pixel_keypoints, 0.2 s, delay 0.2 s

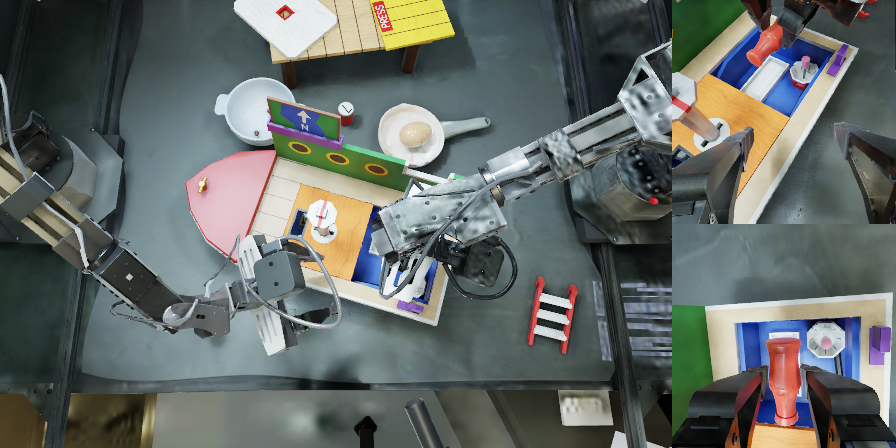R 114 36 750, 23 15 96, -34 94 -7, 26. L -17 82 719, 80 -9 59, 31 91 -28, 62. Camera 825, 1 -30 -95

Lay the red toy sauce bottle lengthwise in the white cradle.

R559519534573518528566549529 L411609500497631499479545501
